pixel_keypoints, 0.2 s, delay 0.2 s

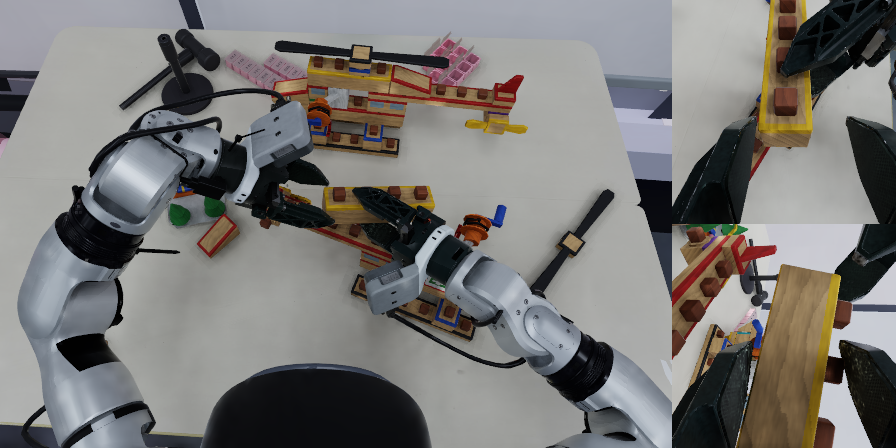R 32 -18 537, -75 -49 44, -12 -56 -82, 49. L -15 -27 512, 80 25 54, 13 81 -57, 51. Camera 700, 0 -42 -91

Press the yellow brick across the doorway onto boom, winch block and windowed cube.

R614559484524489453521468512 L394405485499498488491416489
